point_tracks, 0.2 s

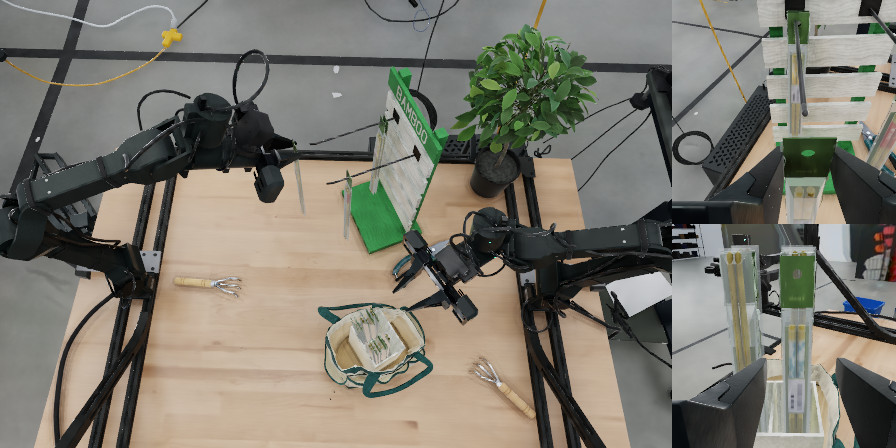R 123 134 810, -84 53 -11, -53 -77 35, 36. L -80 -136 838, 83 -11 55, 36 85 -38, 23. Camera 1032, 0 -42 -91
0: (459.0, 262.6, 0.823)
1: (413.7, 311.8, 0.800)
2: (395.5, 285.9, 0.820)
10: (230.8, 152.2, 0.772)
11: (296.6, 160.1, 0.830)
12: (289.0, 141.6, 0.846)

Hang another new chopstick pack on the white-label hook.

0: (457.5, 264.1, 0.826)
1: (412.2, 313.2, 0.803)
2: (394.0, 287.0, 0.823)
10: (230.9, 152.1, 0.772)
11: (295.8, 157.6, 0.832)
12: (290.1, 143.7, 0.844)
